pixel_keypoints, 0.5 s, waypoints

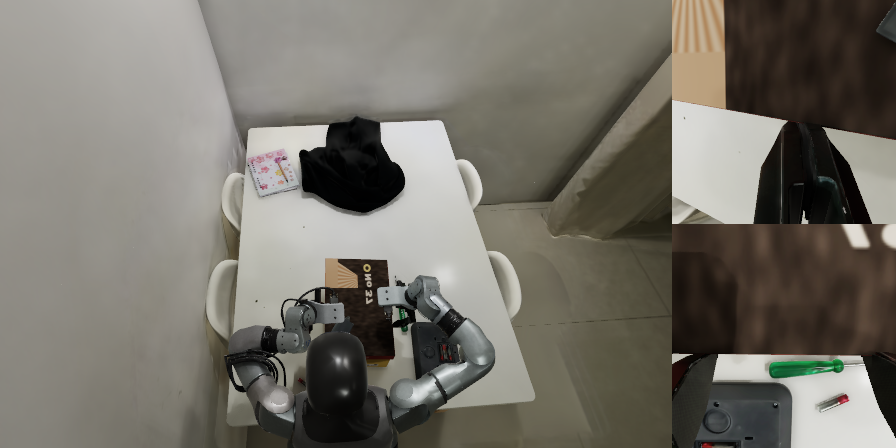R 164 245 1053, -35 51 79, 0 -84 55, 81. L -38 233 1056, 32 4 95, 2 100 -5, 0. Camera 1164, 1 -54 -84

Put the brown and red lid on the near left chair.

R576606499556658495551603499 L472635497490630496490619496
